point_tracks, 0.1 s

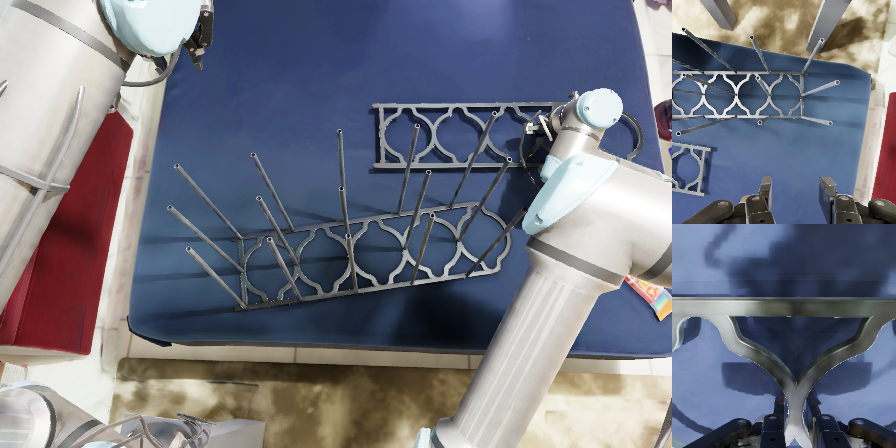R 513 -228 1191, 6 -4 100, -100 0 6, 21. L -206 -213 623, 5 34 94, -99 15 0, 42. Camera 1104, -5 -34 -94
0: (559.4, 125.6, 1.071)
1: (547.9, 133.5, 1.190)
2: (531.4, 133.7, 1.192)
10: (139.9, -11.7, 0.510)
11: (156.2, 65.5, 0.622)
12: (203.1, 58.4, 0.623)

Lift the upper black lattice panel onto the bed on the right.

0: (557.0, 128.9, 1.084)
1: (541.7, 136.5, 1.203)
2: (533.6, 136.5, 1.204)
10: (139.9, -11.7, 0.510)
11: (156.5, 65.4, 0.622)
12: (203.0, 58.4, 0.623)
